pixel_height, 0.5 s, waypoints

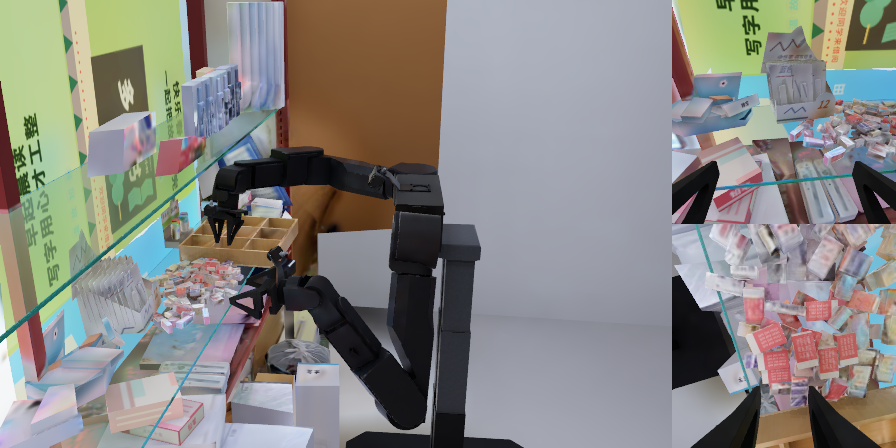R -311 691 1763, -14 97 -21, -93 -5 37, 35. L -207 664 1384, -97 9 24, 24 0 97, 99. Base. Camera 806, 0 34 94, 100 0 0

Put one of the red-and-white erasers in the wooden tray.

R215251082508477491501 L243291142500500500500 B500500500
